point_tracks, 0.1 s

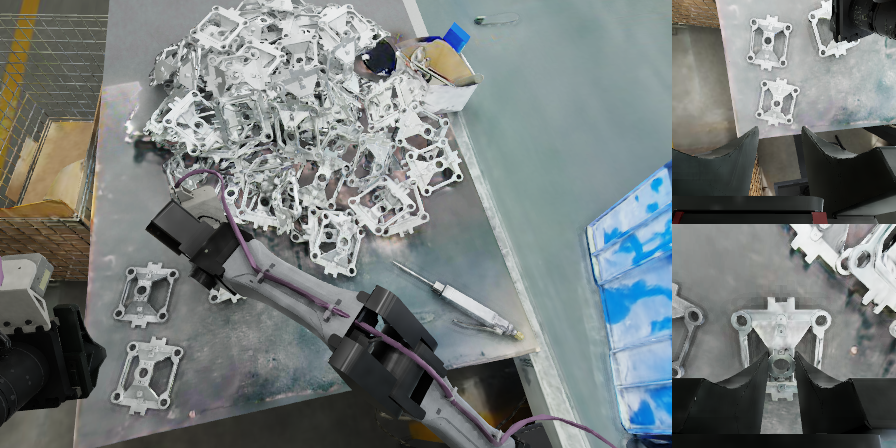R -209 73 768, -26 -6 96, 90 -37 22, 27. L -312 157 496, -6 -21 98, 100 -8 4, 46. Camera 763, 0 -44 -90
0: (224.5, 274.5, 0.652)
1: (212.4, 267.9, 0.763)
2: (236.5, 258.1, 0.773)
10: (5.0, 421.4, 0.379)
11: (105.3, 351.1, 0.497)
12: (49.8, 356.0, 0.495)

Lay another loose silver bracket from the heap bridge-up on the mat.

0: (227.4, 281.4, 0.670)
1: (224.6, 275.1, 0.785)
2: (234.5, 270.7, 0.789)
10: (5.1, 421.4, 0.379)
11: (105.4, 351.0, 0.497)
12: (49.7, 356.0, 0.495)
